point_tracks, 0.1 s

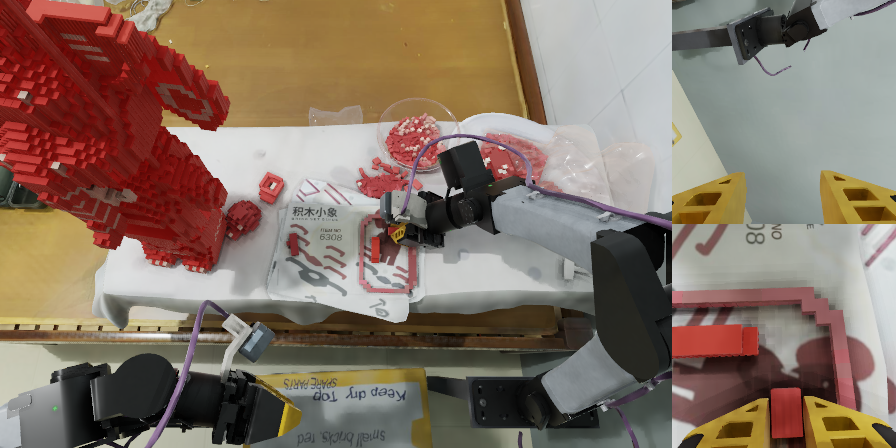R 116 11 765, -64 23 73, 4 -94 34, 13. L -60 233 501, 93 25 26, 31 -17 -94, 35. Camera 747, 0 -33 -94
0: (450.2, 214.1, 0.678)
1: (396.7, 238.2, 0.760)
2: (396.6, 222.0, 0.771)
10: (189.6, 397.0, 0.470)
11: (292.8, 416.6, 0.476)
12: (284.2, 405.0, 0.527)

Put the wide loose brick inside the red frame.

0: (450.2, 214.1, 0.678)
1: (396.6, 235.0, 0.762)
2: (396.5, 225.0, 0.768)
10: (189.6, 397.2, 0.470)
11: (292.9, 416.7, 0.475)
12: (284.2, 405.0, 0.527)
